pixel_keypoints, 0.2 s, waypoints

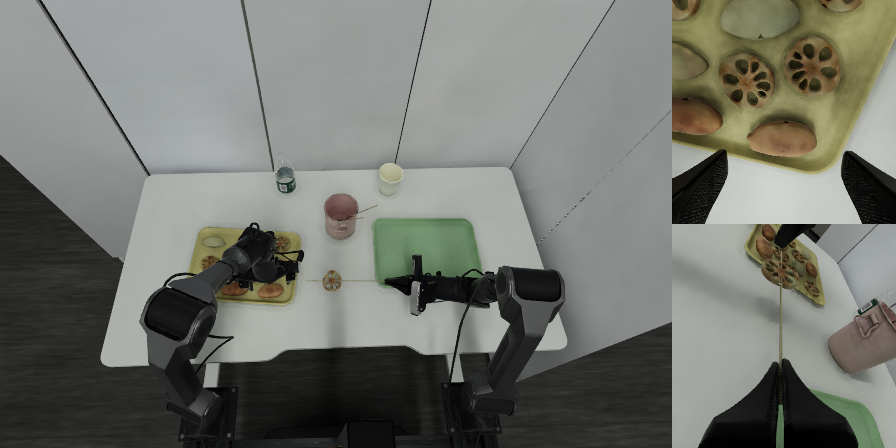R 141 151 1035, -88 -6 47, 1 -99 -11, 1. L -174 153 1031, -3 51 86, 98 -14 12, 88. Camera 1034, 2 -50 -86

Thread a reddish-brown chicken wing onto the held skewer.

R599595500553590500554582500 L427558507454581507411595504
